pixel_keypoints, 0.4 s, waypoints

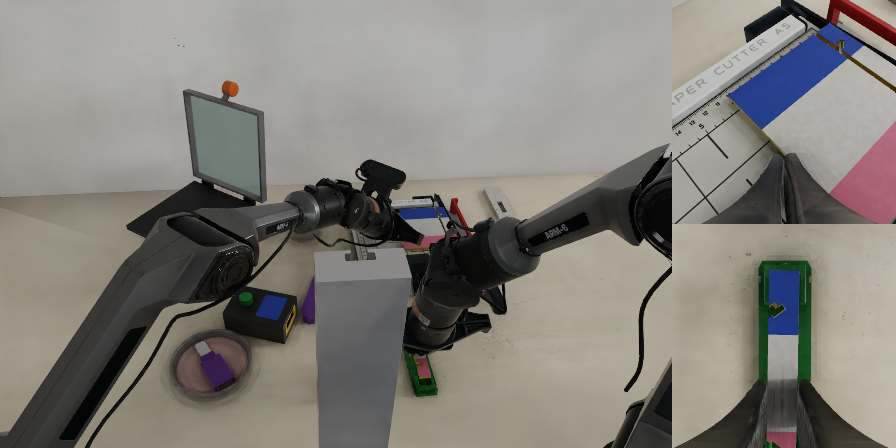R 119 174 747, -4 55 84, 100 -5 8, 15. L 103 5 942, 45 16 88, 80 37 -48, 0. Camera 603, 0 -79 -62

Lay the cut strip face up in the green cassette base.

R599638512572688511591687510 L530487500
